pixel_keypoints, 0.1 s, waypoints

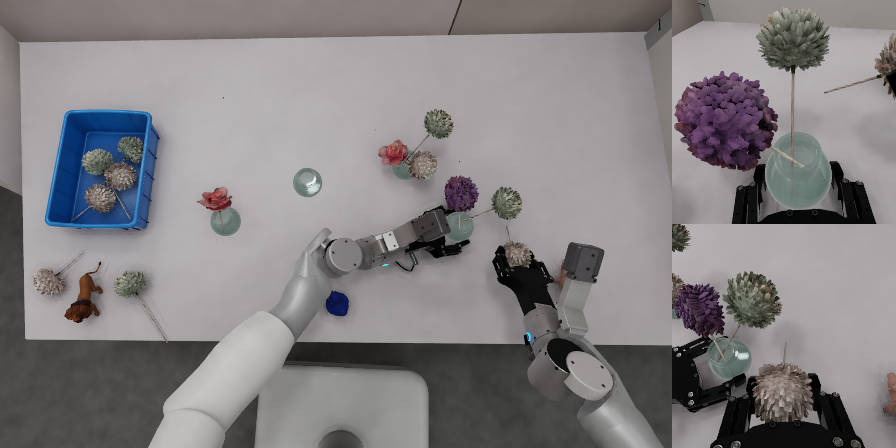R 318 57 809, 1 -62 79, 98 17 12, 47. L 236 8 900, 89 -22 41, 33 91 -24, 60. Camera 895, 0 -25 -97

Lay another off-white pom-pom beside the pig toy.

R698646534674561525693569520 L569527499626530502612483499
